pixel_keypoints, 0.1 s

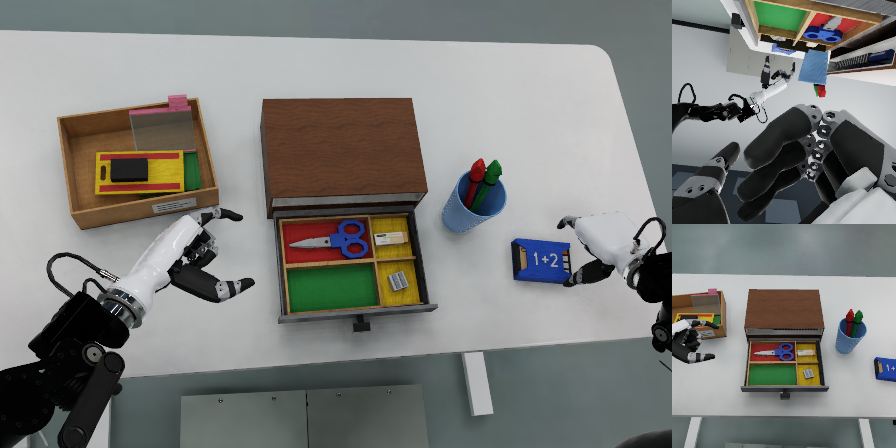R 373 53 979, -52 28 81, 3 -94 35, 84, tips -45 103 189, -38 199 198, -49 123 148, -68 130 138, -87 137 128. L -118 35 760, 94 -3 35, -20 -87 45, 82, tips 35 92 187, 34 204 194, 43 125 148, 65 130 140, 85 134 133. Camera 911, 17 -35 -92

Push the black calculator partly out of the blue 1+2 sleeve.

R792523509728600506722505508t500500500i500500500l500500500 L308549500402487502412600498t500500500i500499500
